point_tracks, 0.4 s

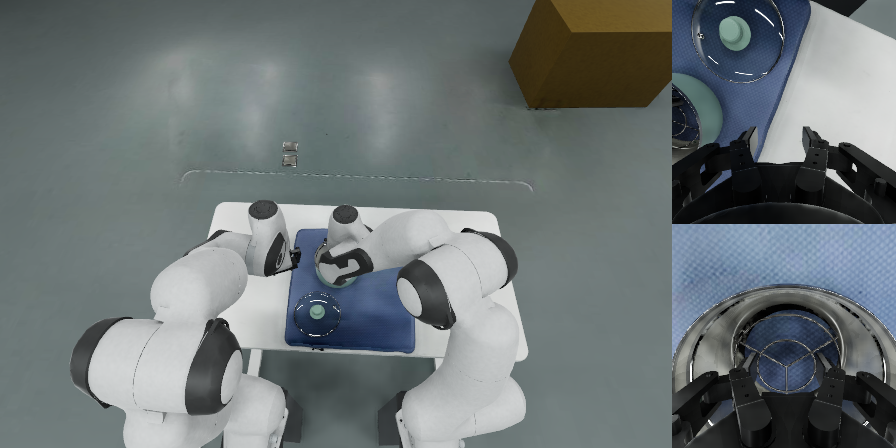R 8 139 1231, -5 51 86, -9 86 -51, 56. L -170 141 1111, 1 54 84, -95 27 -16, 48. Camera 1181, 0 -54 -84
0: (340.4, 248.4, 1.128)
1: (339.2, 253.9, 1.250)
2: (337.2, 273.8, 1.212)
10: (276.3, 250.7, 1.010)
11: (271.5, 271.9, 1.106)
12: (292.4, 265.7, 1.117)

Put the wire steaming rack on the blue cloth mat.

0: (341.2, 242.8, 1.094)
1: (339.4, 254.3, 1.206)
2: (338.4, 263.8, 1.188)
